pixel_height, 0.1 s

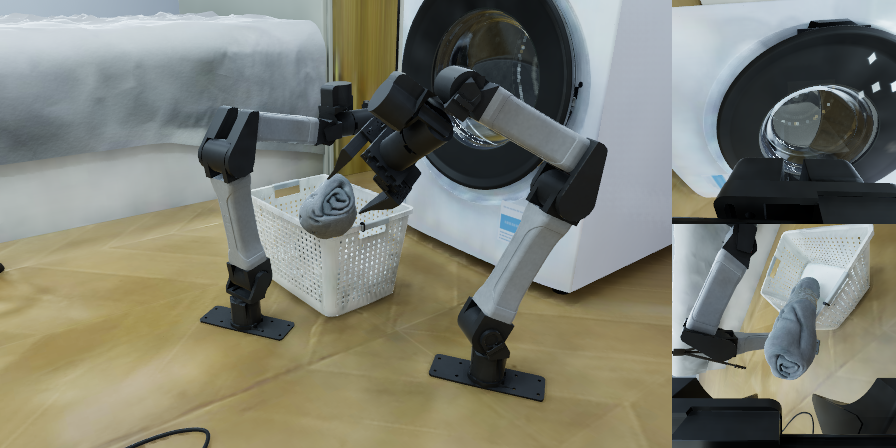R 19 287 856, -55 60 59, 67 73 -12, 74. L 178 249 1271, 89 -3 45, 0 -100 -6, 0. Camera 629, 0 37 93, 100 1 0

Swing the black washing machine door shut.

R353196335501500494499
